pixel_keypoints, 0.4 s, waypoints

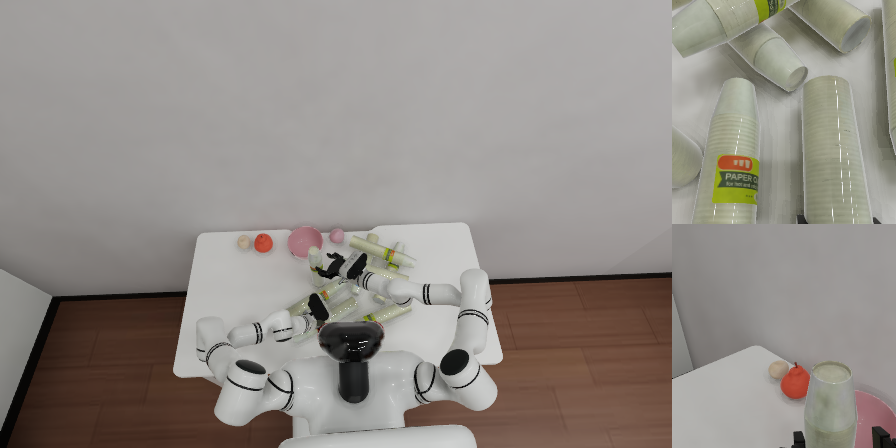R -39 136 1293, -70 -20 68, 60 -69 41, 59. L -42 364 1393, 36 17 92, 51 79 -35, 52. Camera 1406, -2 -52 -85

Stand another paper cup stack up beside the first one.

R519573481486572481502544484 L476647496493653498485634494
